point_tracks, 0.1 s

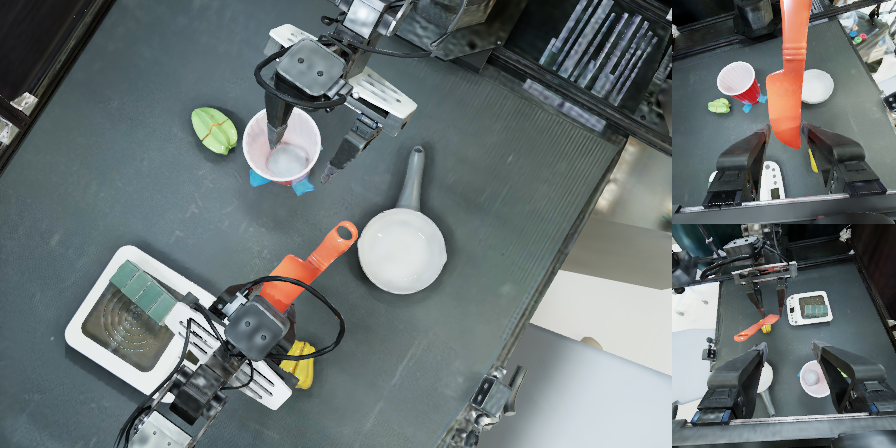R -33 -67 842, -42 76 50, -82 -56 15, 56. L -72 87 954, 42 -53 74, 77 64 1, 37. Camera 1156, 0 -16 -99
0: (354.5, 53.8, 0.782)
1: (333.4, 177.5, 0.836)
2: (272.1, 136.3, 0.848)
10: (216.8, 370.1, 0.865)
11: (292.1, 316.5, 0.954)
12: (252.8, 284.4, 0.953)

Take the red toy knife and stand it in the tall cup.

0: (351.8, 68.7, 0.767)
1: (333.8, 193.3, 0.823)
2: (269.8, 154.4, 0.832)
10: (203.7, 375.8, 0.876)
11: (267.4, 305.9, 0.958)
12: (253.0, 295.9, 0.958)
